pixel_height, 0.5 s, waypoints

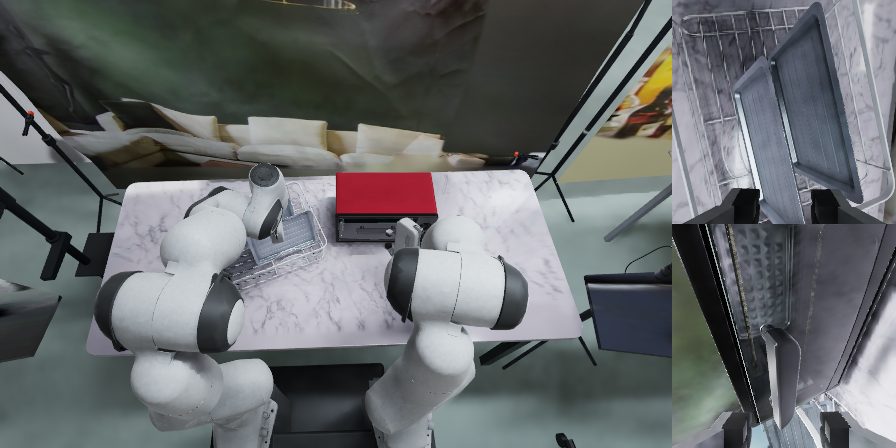R 160 1069 561, -64 33 69, -1 90 -44, 37. L -188 1008 614, -6 98 20, -17 -21 96, 28. Camera 1241, 0 87 50, 100 0 0

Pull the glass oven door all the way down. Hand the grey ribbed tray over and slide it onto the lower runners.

R389239169501501499501 L278218197501480499502
